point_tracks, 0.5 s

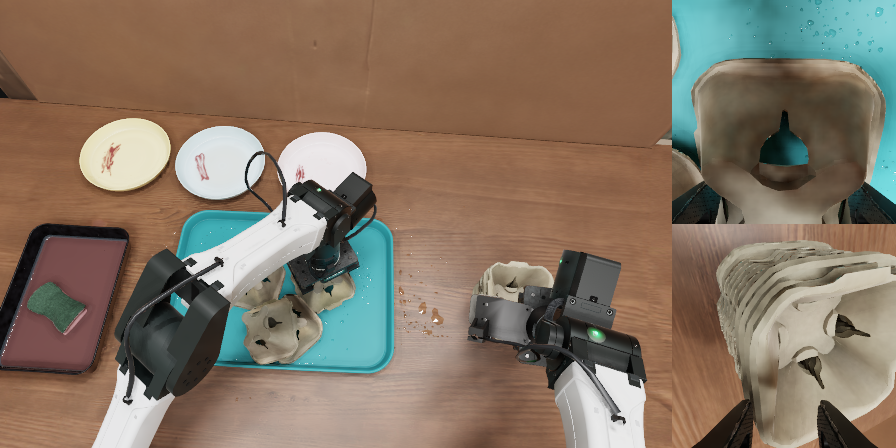R 291 140 717, 18 5 98, 11 -99 3, 32. L -24 93 861, -1 46 89, 88 -41 23, 61. Camera 847, 2 -47 -88
0: (553.1, 331.6, 0.599)
1: (530.0, 335.8, 0.716)
2: (533.4, 300.6, 0.718)
10: (321.9, 248.3, 0.755)
11: (342.7, 266.6, 0.870)
12: (302.3, 286.3, 0.852)

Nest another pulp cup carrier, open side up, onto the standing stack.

0: (568.4, 339.5, 0.542)
1: (526.8, 336.9, 0.663)
2: (534.8, 295.6, 0.661)
10: (312.9, 231.6, 0.695)
11: (335.3, 252.8, 0.807)
12: (314.8, 265.3, 0.803)
